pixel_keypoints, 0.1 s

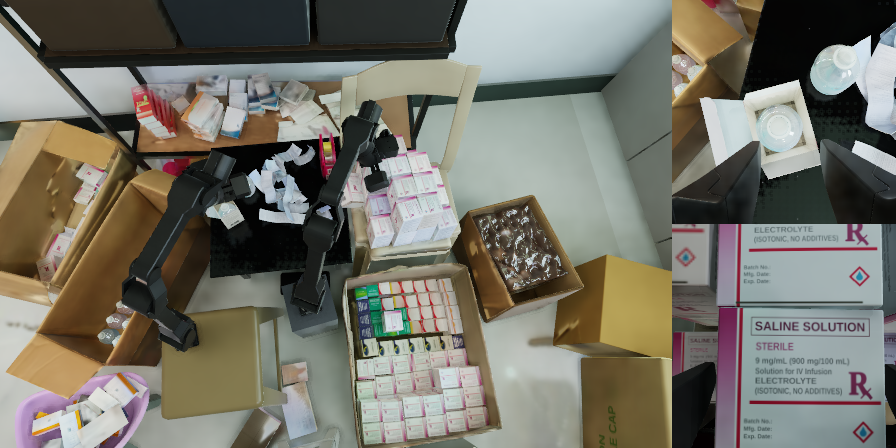R 120 -157 1198, 36 30 88, 20 90 -39, 79. L -321 -79 1104, -16 -8 98, 94 -32 12, 29. Camera 1656, 0 -31 -95

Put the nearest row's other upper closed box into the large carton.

R529393504537401503544440505 L375457500389453500373459501
